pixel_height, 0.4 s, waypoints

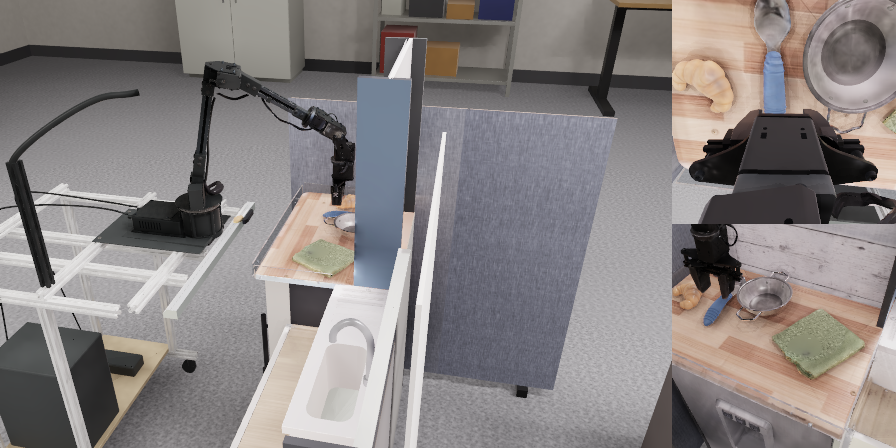R 5 599 1236, -1 100 5, -12 5 -99, 36. Camera 660, 0 48 88, 100 0 0

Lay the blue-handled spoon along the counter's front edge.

R336197055496499500501
